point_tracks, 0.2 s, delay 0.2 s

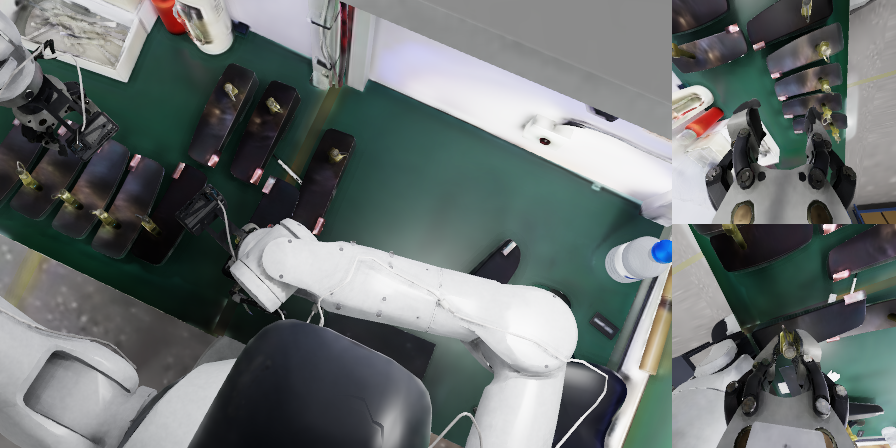R -142 37 1067, -30 -6 95, 69 -70 18, 16. L -396 -140 1032, 18 31 93, -66 74 -12, 57. Camera 1227, 0 -16 -99
0: (261.4, 255.2, 0.952)
1: (238.4, 255.2, 1.063)
2: (254.6, 239.2, 1.070)
10: (31.0, 94.2, 0.920)
11: (60.2, 151.0, 1.027)
12: (95.7, 114.5, 1.037)

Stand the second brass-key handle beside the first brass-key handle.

0: (218.8, 249.7, 0.956)
1: (203.5, 246.2, 1.068)
2: (212.5, 237.2, 1.071)
10: (31.1, 94.3, 0.920)
11: (60.1, 151.3, 1.027)
12: (96.1, 114.3, 1.037)
